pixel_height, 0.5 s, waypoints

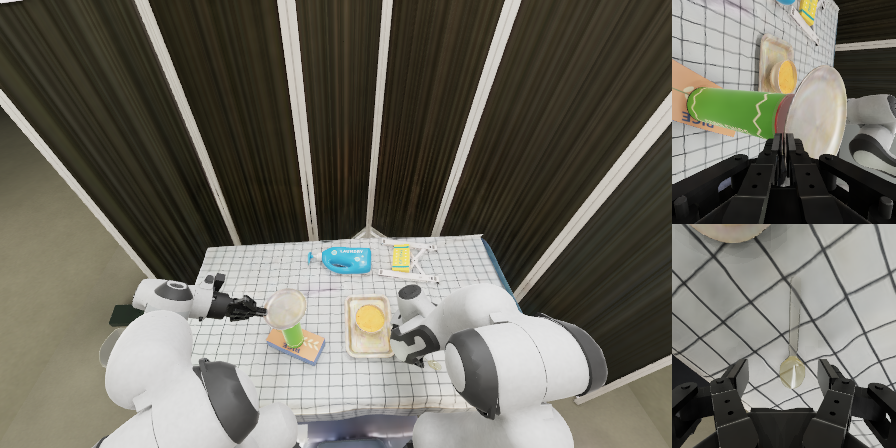R 288 1075 384, 27 94 -23, 57 3 82, 60. L -251 839 434, 82 55 11, 55 -83 7, 4. Camera 1127, -2 72 69, 100 2 0

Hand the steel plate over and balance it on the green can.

R425355042503500499500 L260312286499501500496
